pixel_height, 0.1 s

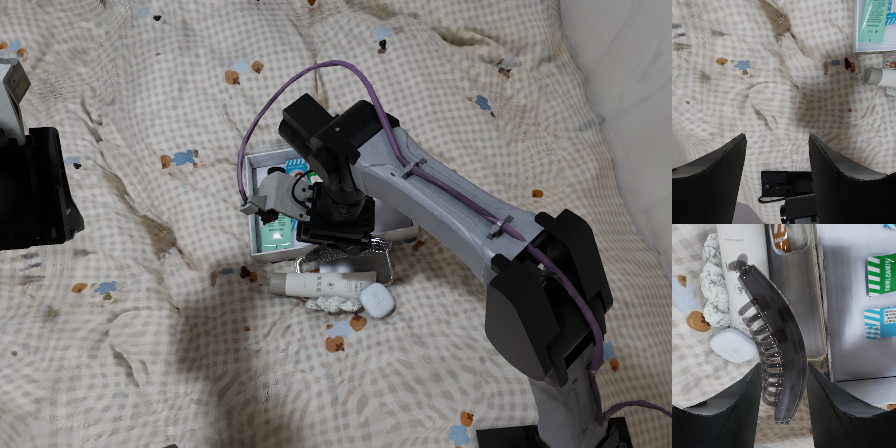R 11 708 242, -19 97 -15, 5 16 99, 32. L -295 470 187, -4 87 49, 100 1 7, 47. Camera 810, -2 93 36, 100 2 0

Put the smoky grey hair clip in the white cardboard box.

R332214079500475514468 L050219341500500500499
